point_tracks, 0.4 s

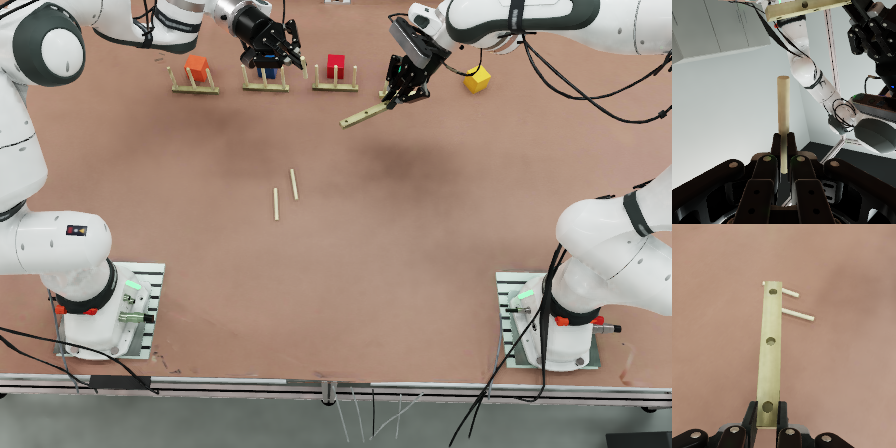R 125 -285 1161, -54 60 59, -48 -80 37, 17. L -77 -344 1057, 73 63 -28, 67 -74 9, 7. Camera 1169, 2 -40 -91
0: (422.6, 60.9, 1.090)
1: (393.9, 107.4, 1.154)
2: (385.7, 96.2, 1.168)
10: (261.1, 33.0, 1.091)
11: (304.1, 57.6, 1.058)
12: (295.3, 66.7, 1.056)

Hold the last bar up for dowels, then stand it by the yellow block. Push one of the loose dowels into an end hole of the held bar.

0: (420.9, 52.3, 1.077)
1: (388.9, 96.2, 1.145)
2: (384.5, 90.0, 1.152)
10: (266.0, 28.9, 1.080)
11: (307.7, 53.5, 1.042)
12: (301.1, 60.3, 1.040)
